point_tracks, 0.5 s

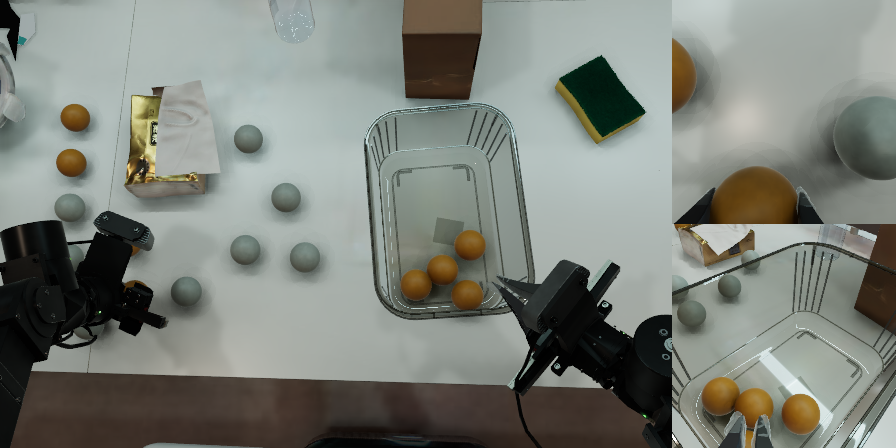R 186 70 703, -66 -49 57, 66 -74 12, 6. L -265 91 835, 19 2 98, 92 35 -18, 33. Camera 845, -8 -26 -96
0: (603.8, 354.4, 0.635)
1: (498.3, 296.7, 0.701)
2: (513.1, 278.9, 0.704)
10: (79.3, 303.5, 0.717)
11: (150.3, 301.8, 0.830)
12: (115.1, 286.5, 0.840)

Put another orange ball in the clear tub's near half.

0: (602.4, 359.2, 0.645)
1: (500.1, 304.1, 0.718)
2: (514.7, 287.0, 0.722)
10: (127.2, 264.6, 0.634)
11: (203.3, 285.9, 0.739)
12: (179.6, 263.1, 0.754)
